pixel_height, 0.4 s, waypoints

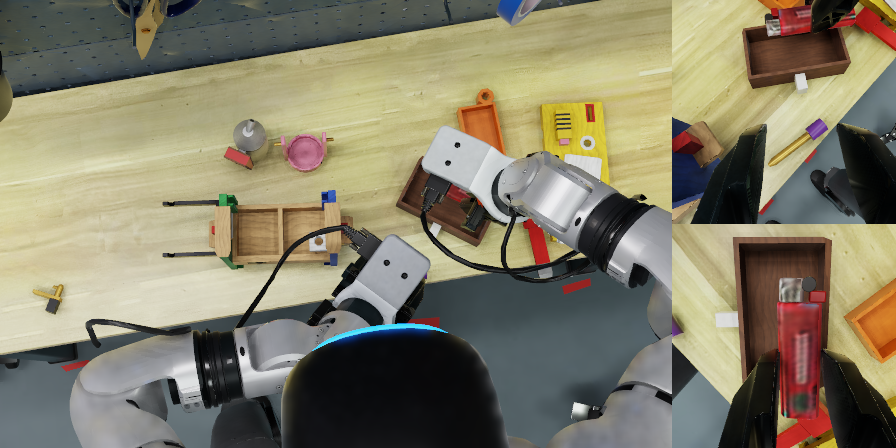R 149 973 196, -25 96 16, 47 -3 88, 23. L 65 942 113, 41 71 57, 80 1 -60, 42. Camera 1029, 0 99 17, 100 0 0

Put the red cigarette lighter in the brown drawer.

R460198044500495500477 L405264095501501497501
